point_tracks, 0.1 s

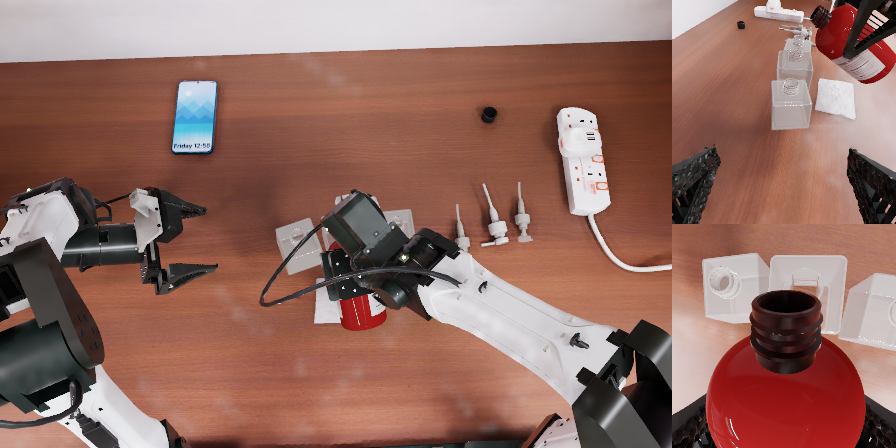R 25 62 831, -24 5 97, 94 -22 25, 65. L -197 23 836, 89 -4 46, 24 89 -39, 86. Camera 899, -1 -39 -92
0: (378.9, 268.4, 0.715)
1: (325.7, 273.4, 0.820)
2: (379.7, 259.5, 0.842)
10: (116.7, 244.1, 0.781)
11: (208.5, 272.8, 0.816)
12: (197.8, 208.2, 0.857)

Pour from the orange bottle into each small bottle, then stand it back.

0: (375.9, 253.4, 0.718)
1: (327.1, 267.4, 0.823)
2: (374.2, 257.4, 0.843)
10: (116.7, 244.0, 0.781)
11: (208.5, 272.9, 0.815)
12: (197.9, 208.1, 0.857)
